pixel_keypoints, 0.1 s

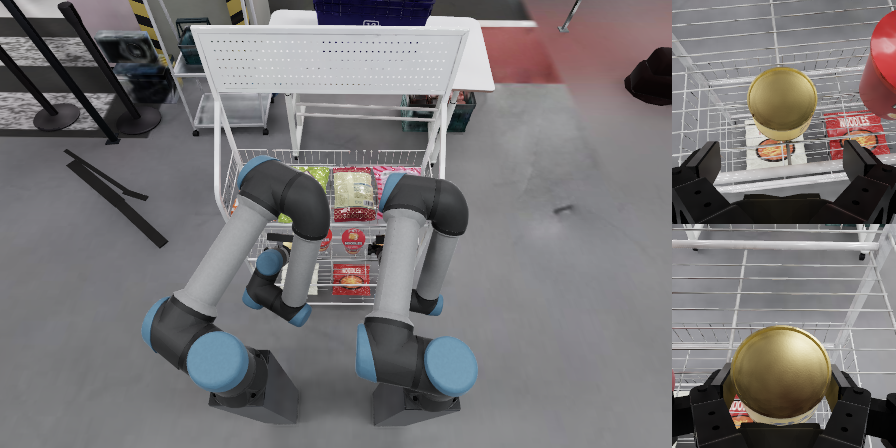R 189 83 1425, 2 -25 97, 100 1 -2, 59. L -187 104 1380, 6 -5 100, 99 9 -6, 85. Camera 1033, 0 -53 -85

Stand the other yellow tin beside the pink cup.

R550548504541533503551533504 L445547500466542500438538500
